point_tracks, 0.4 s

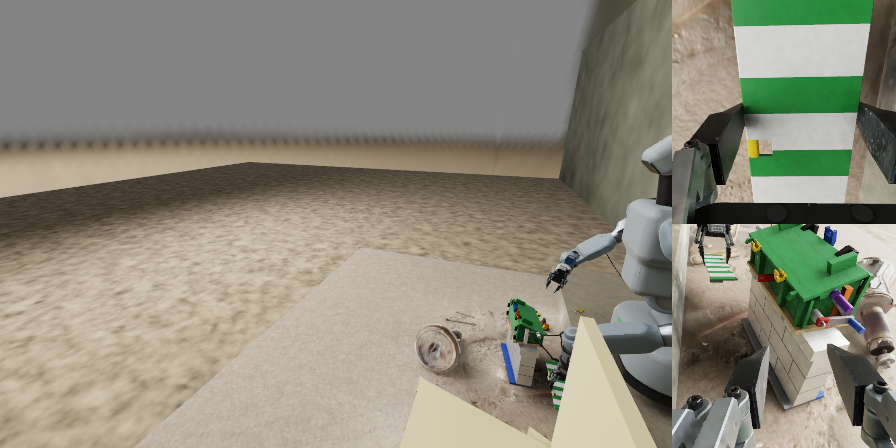R 1203 367 1891, -70 52 -49, -71 -43 56, 40. L 957 718 1443, 6 90 43, 93 11 -36, 67. Camera 1219, 0 -96 -28
0: (559.1, 276.8, 1.949)
1: (556.8, 292.5, 1.874)
2: (545.3, 286.7, 1.908)
10: (566.7, 372.2, 1.391)
11: (572.2, 395.1, 1.427)
12: (548.4, 389.2, 1.459)

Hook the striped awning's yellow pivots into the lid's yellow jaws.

0: (566.4, 275.8, 1.927)
1: (565.4, 293.1, 1.854)
2: (554.0, 287.1, 1.880)
10: (568.5, 361.6, 1.417)
11: (568.0, 381.6, 1.467)
12: (555.7, 379.0, 1.482)
